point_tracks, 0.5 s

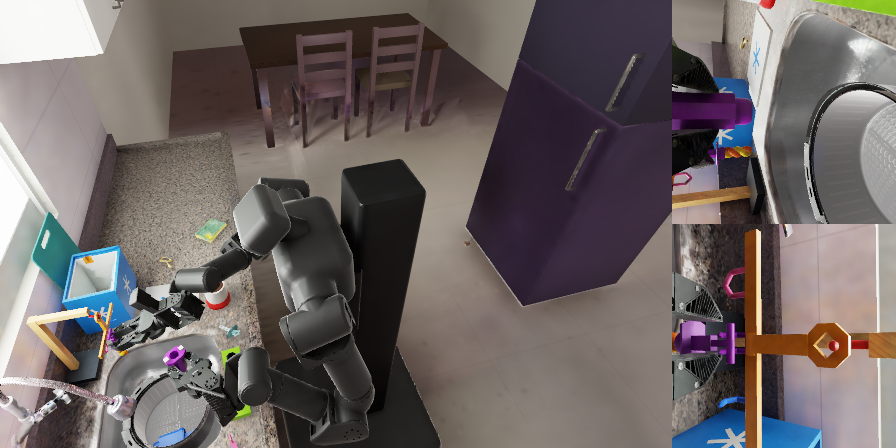R -639 333 1165, -89 43 13, -22 -67 71, 30. L -432 383 1108, -68 -6 73, -65 52 -56, 33. Camera 1164, 0 -73 -69
0: (149.6, 322.3, 1.149)
1: (113.6, 346.5, 1.147)
2: (116.7, 331.4, 1.183)
10: (197.7, 377.8, 1.020)
11: (170.6, 369.9, 1.093)
12: (187.2, 356.2, 1.123)

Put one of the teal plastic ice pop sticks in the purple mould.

0: (160.7, 320.0, 1.156)
1: (125.1, 344.6, 1.153)
2: (127.6, 329.1, 1.190)
10: (197.6, 377.9, 1.020)
11: (175.9, 365.5, 1.103)
12: (182.1, 360.3, 1.114)
